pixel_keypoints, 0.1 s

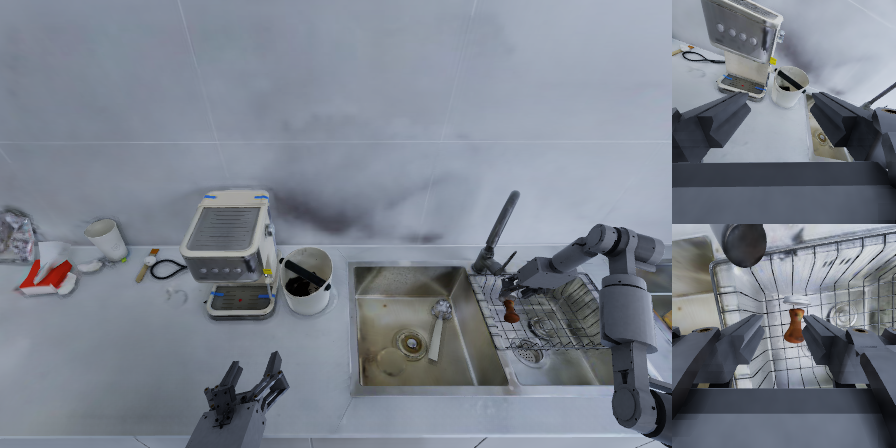R 522 201 933, -1 50 87, 99 11 -5, 44. L -145 254 585, 6 -32 94, 95 -28 -16, 66. Base. Camera 992, 0 -73 -68

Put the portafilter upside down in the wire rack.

R686586501654604503680610498 L398795500442700501401714499 B500500500
